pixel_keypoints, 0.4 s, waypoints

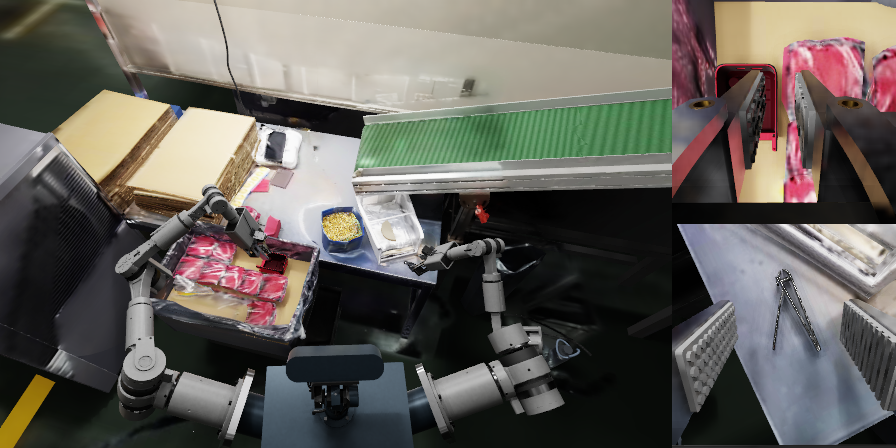R 306 146 1417, -37 23 90, 64 -64 43, 56. L -243 103 1297, 34 60 73, -23 80 -55, 16. Camera 1311, -1 -56 -83

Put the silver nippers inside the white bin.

R597551512573566513583549509 L412515500428553498433536502
